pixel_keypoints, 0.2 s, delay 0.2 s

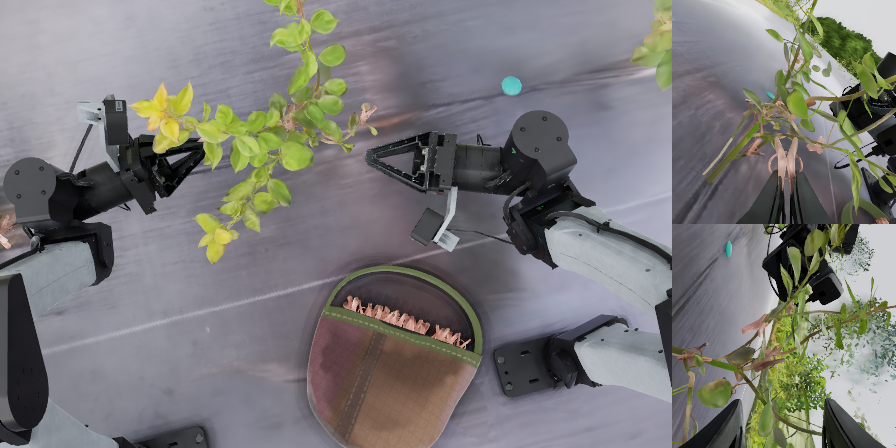R 52 -79 694, -99 -11 12, -12 -1 -99, 40. L -175 -96 714, 92 -40 7, 31 59 -74, 7. Camera 828, 0 -16 -99

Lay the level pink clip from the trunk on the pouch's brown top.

R641418500543408497541399503 L242491426344445468339430460
